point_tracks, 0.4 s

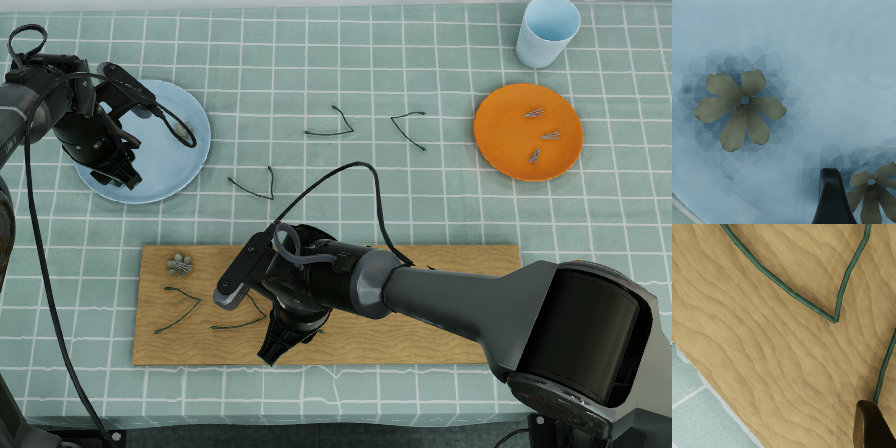R -42 111 823, -8 30 95, 56 -77 29, 12. L -294 -73 901, -2 33 94, 74 64 -20, 31. Camera 847, 2 -34 -94
0: (304.2, 296.7, 0.709)
1: (293.0, 327.6, 0.818)
2: (308.5, 305.7, 0.828)
10: (81.6, 125.6, 0.787)
11: (124.6, 180.1, 0.896)
12: (98.4, 155.9, 0.906)

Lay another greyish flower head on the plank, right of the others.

0: (377.5, 237.9, 0.696)
1: (351.9, 274.5, 0.807)
2: (378.7, 256.7, 0.815)
10: (79.1, 119.5, 0.768)
11: (120.3, 173.5, 0.877)
12: (99.7, 154.3, 0.885)
